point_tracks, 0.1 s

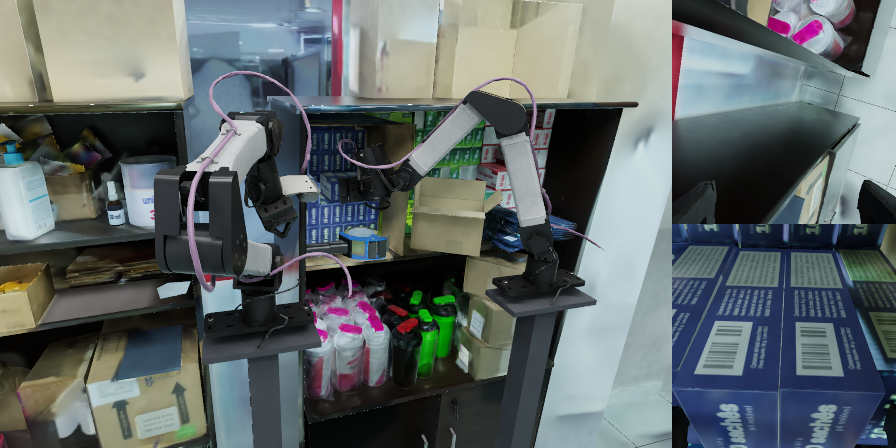R 59 -96 1178, -27 -4 96, 96 -12 27, 85. L -124 -4 869, 7 62 78, 45 68 -58, 61. Camera 460, 1 -95 -33
0: (372.0, 188.0, 1.063)
1: (339.2, 191.7, 1.164)
2: (374.2, 188.2, 1.192)
10: (264.9, 182.0, 0.775)
11: (284.2, 235.6, 0.845)
12: (269.7, 209.2, 0.892)

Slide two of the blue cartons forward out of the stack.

0: (371.8, 187.3, 1.063)
1: (341.0, 190.1, 1.166)
2: (372.5, 187.5, 1.191)
10: (264.7, 182.0, 0.775)
11: (283.9, 235.4, 0.846)
12: (269.6, 209.4, 0.892)
